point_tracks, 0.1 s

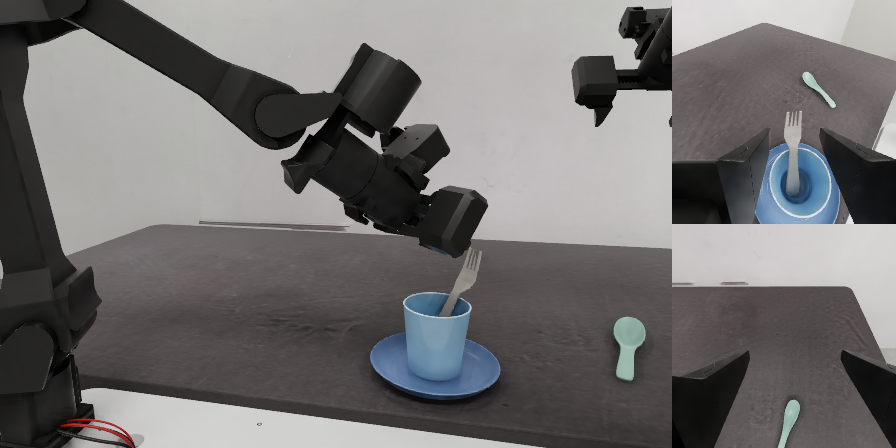R 394 -137 609, 16 45 88, 98 4 -20, 86. L 126 15 530, 73 45 51, 48 20 -86, 44. Camera 289, 0 -98 -21
0: (681.6, 47.2, 0.504)
1: (592.6, 119.2, 0.620)
2: (682.2, 119.1, 0.598)
10: (373.4, 186.1, 0.468)
11: (466.4, 244.0, 0.502)
12: (428.0, 231.4, 0.557)

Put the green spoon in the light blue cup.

0: (681.7, 47.1, 0.504)
1: (592.6, 119.0, 0.620)
2: (682.3, 119.0, 0.598)
10: (371.8, 185.0, 0.471)
11: (464.5, 242.5, 0.505)
12: (426.4, 230.2, 0.560)
